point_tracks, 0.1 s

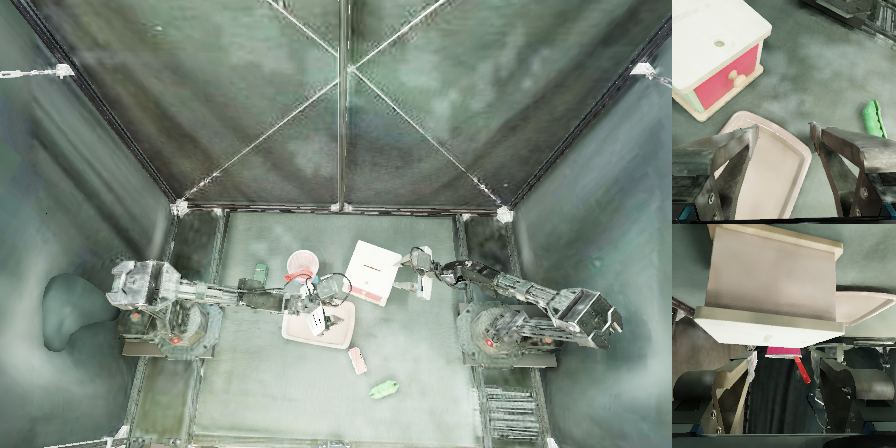R 181 154 1146, -83 12 55, -13 91 -40, 51. L 7 256 1089, 73 26 63, 29 72 -64, 43. Camera 1237, 0 -44 -90
0: (434.1, 273.0, 1.080)
1: (396.5, 263.9, 1.160)
2: (394.8, 286.3, 1.131)
10: (305.7, 307.7, 1.013)
11: (341.6, 322.3, 1.069)
12: (335.1, 303.5, 1.109)

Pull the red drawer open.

0: (438.7, 262.5, 1.097)
1: (401.9, 255.0, 1.179)
2: (400.3, 276.6, 1.150)
10: (313.7, 305.6, 1.010)
11: (347.6, 318.2, 1.075)
12: (339.2, 300.5, 1.113)
